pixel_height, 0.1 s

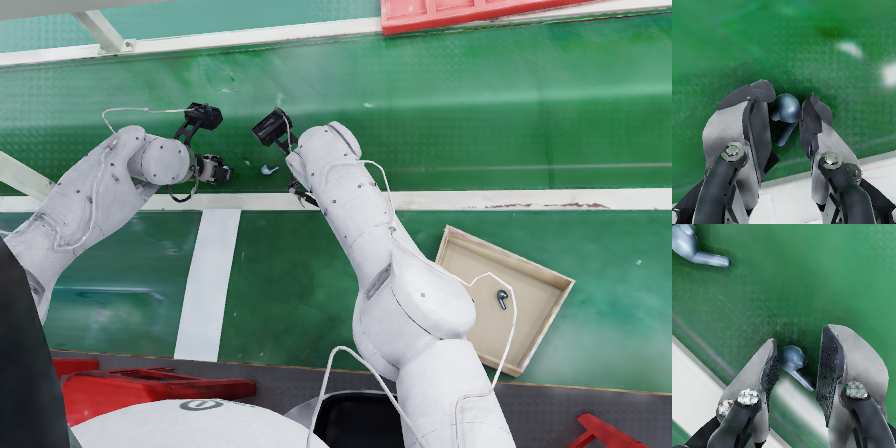R -242 847 471, -36 83 42, 76 0 64, 24. L -432 852 484, 13 93 35, 94 0 -35, 15. Camera 856, -20 91 37, 98 21 0

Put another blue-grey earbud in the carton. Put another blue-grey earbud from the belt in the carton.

R307169009500500500513 L223172005500500500485
